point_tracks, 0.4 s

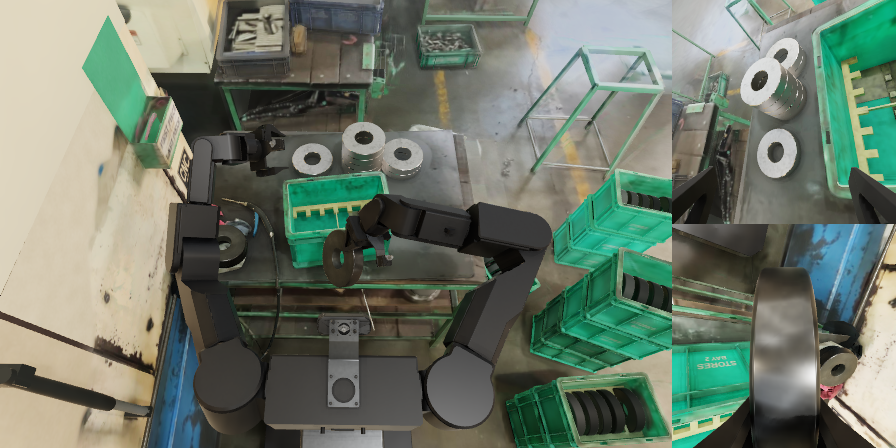R 40 57 1014, -46 56 69, -84 0 -55, 31. L -147 -199 1117, 68 -9 73, 8 100 4, 84. Camera 1245, 0 -51 -86
0: (377.1, 219.9, 0.931)
1: (360.1, 246.6, 1.028)
2: (343.4, 247.3, 1.000)
10: (246.1, 150.1, 1.030)
11: (284.5, 170.9, 1.120)
12: (281.2, 133.0, 1.115)

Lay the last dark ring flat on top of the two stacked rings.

0: (376.7, 217.1, 0.922)
1: (352.4, 243.9, 1.009)
2: (346.0, 244.1, 0.997)
10: (247.5, 151.5, 1.037)
11: (285.9, 172.4, 1.125)
12: (282.5, 134.7, 1.122)
